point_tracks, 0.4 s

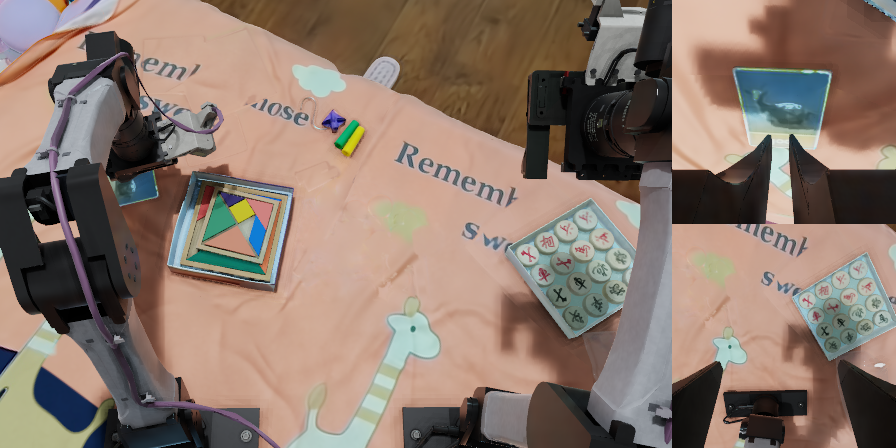R 249 -67 618, 0 -13 99, 100 2 1, 87. L -324 -80 892, -6 29 95, 28 92 -26, 13. Camera 879, 2 -34 -94
0: (624.5, 165.6, 0.499)
1: (518.8, 161.1, 0.617)
2: (618.2, 162.8, 0.618)
10: (101.4, 139.1, 0.777)
11: (128.6, 182.0, 0.887)
12: (124.6, 163.1, 0.896)

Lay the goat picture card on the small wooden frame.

0: (624.6, 165.5, 0.499)
1: (518.7, 160.9, 0.617)
2: (618.2, 162.6, 0.618)
10: (101.3, 138.9, 0.777)
11: (131.0, 193.6, 0.882)
12: (122.2, 151.3, 0.901)
